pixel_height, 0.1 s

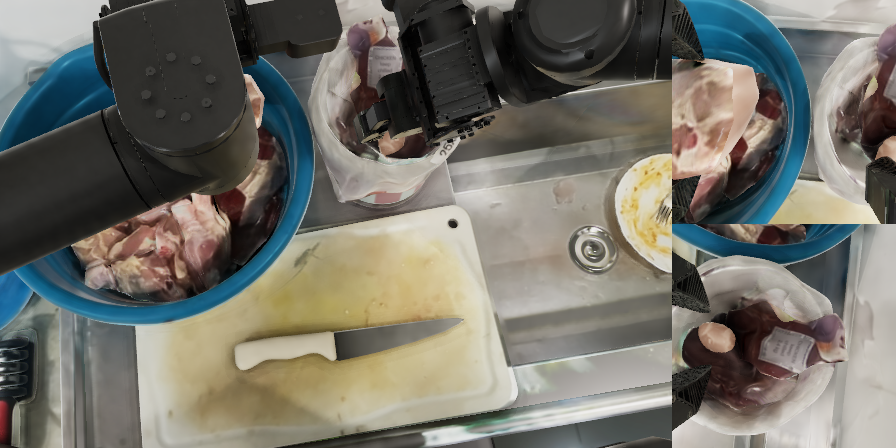R 73 653 335, -8 95 30, 96 -1 28, 50. L -131 624 327, -5 98 18, 26 19 -95, 82. Camera 854, 0 95 31, 100 0 0

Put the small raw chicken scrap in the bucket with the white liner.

R424118234502490501541 L243127235500506501461
